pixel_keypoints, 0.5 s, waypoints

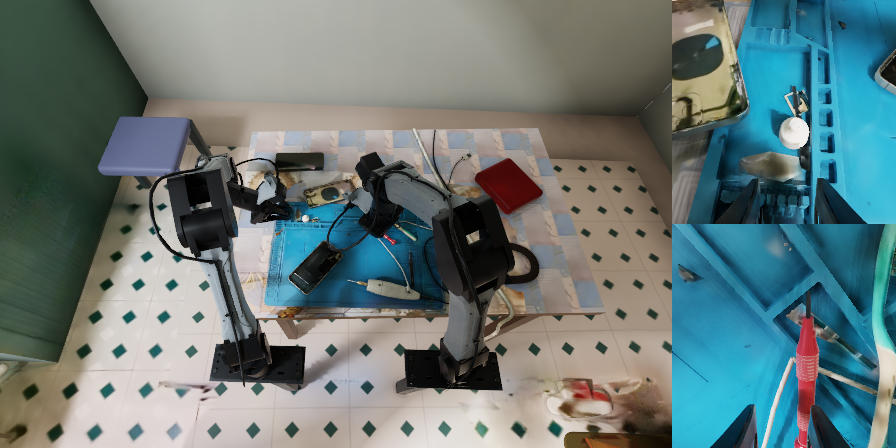R 109 16 919, -1 44 90, 67 -67 33, 26. L -136 -34 957, 82 27 51, 4 85 -52, 28. Camera 865, -1 -47 -88

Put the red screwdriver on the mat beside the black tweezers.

R547475498535518497548497500 L418465505460495496461472494
